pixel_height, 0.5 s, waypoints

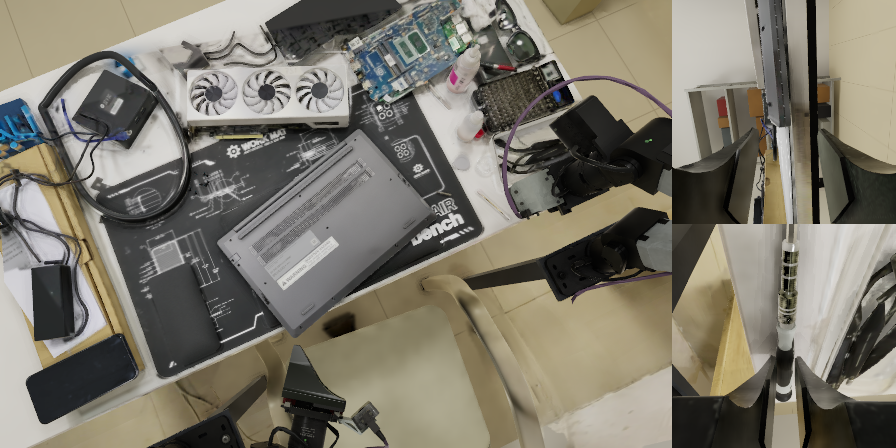R 412 791 229, -5 100 6, -40 -8 91, 15. L -59 804 -70, 18 12 98, -1 99 -12, 48. Camera 812, 0 98 19, 100 0 0

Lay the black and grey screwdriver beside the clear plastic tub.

R567183021500500500485 L298355010502499502499
